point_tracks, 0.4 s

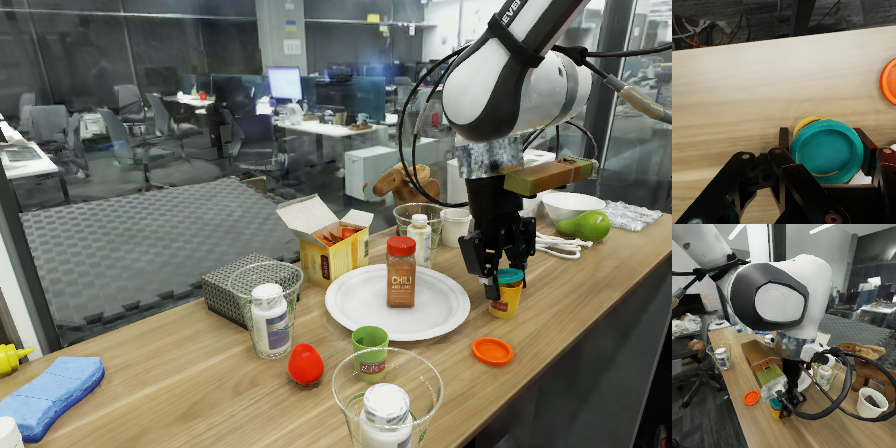R 250 94 624, 18 97 14, -84 23 -49, 50. Camera 368, -4 -93 -37
0: (495.4, 208.1, 0.607)
1: (520.8, 280.9, 0.641)
2: (490.0, 295.2, 0.607)

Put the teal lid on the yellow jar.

0: (501.4, 211.4, 0.599)
1: (517.9, 289.0, 0.623)
2: (504.5, 295.4, 0.609)
